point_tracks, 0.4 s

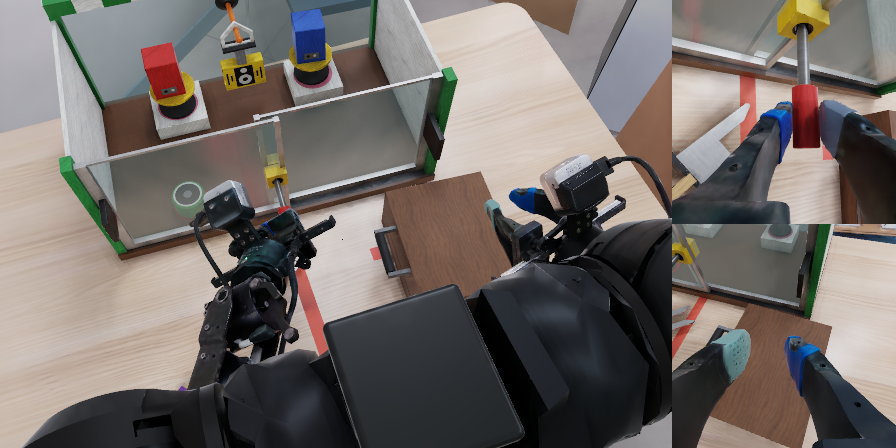R 181 -23 665, -49 -47 74, 84 -47 26, 26. L -63 -4 765, 10 -46 88, 84 -44 -33, 15. Camera 787, 0 -48 -88
0: (592.3, 260.1, 0.576)
1: (487.5, 212.9, 0.659)
2: (520.1, 193.4, 0.671)
10: (265.2, 271.4, 0.659)
11: (296.7, 214.5, 0.760)
12: (273.7, 227.2, 0.771)

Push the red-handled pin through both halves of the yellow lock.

0: (592.2, 259.9, 0.576)
1: (487.0, 212.9, 0.658)
2: (520.3, 193.0, 0.671)
10: (263.2, 267.2, 0.663)
11: (290.2, 214.2, 0.766)
12: (277.1, 221.4, 0.772)
